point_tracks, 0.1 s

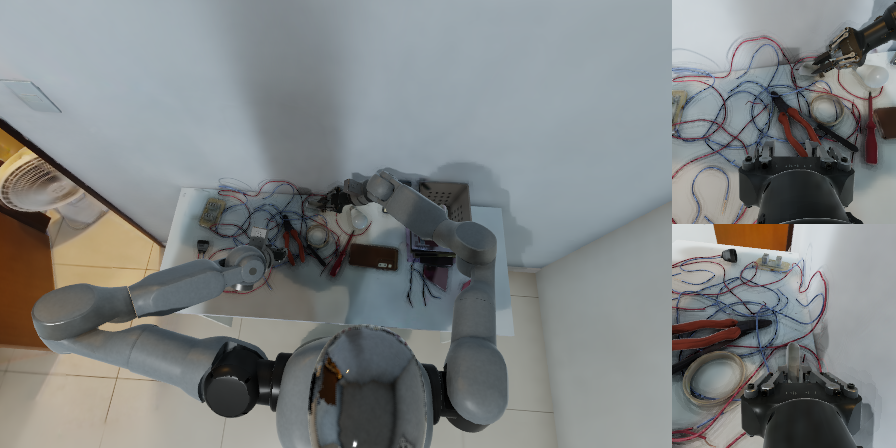R -66 -69 1344, -72 13 68, 8 -96 27, 18. L -186 75 1184, 12 -9 99, 97 22 -9, 47. Camera 1255, 0 -37 -93
0: (341.9, 199.1, 1.263)
1: (317.4, 210.0, 1.339)
2: (318.3, 200.2, 1.350)
10: (266.7, 253.7, 1.065)
11: (288.1, 249.6, 1.181)
12: (268.0, 244.9, 1.187)

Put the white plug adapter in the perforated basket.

0: (338.0, 200.7, 1.263)
1: (312.9, 209.0, 1.338)
2: (313.6, 203.0, 1.345)
10: (266.7, 253.8, 1.065)
11: (288.2, 249.7, 1.181)
12: (268.0, 244.9, 1.187)
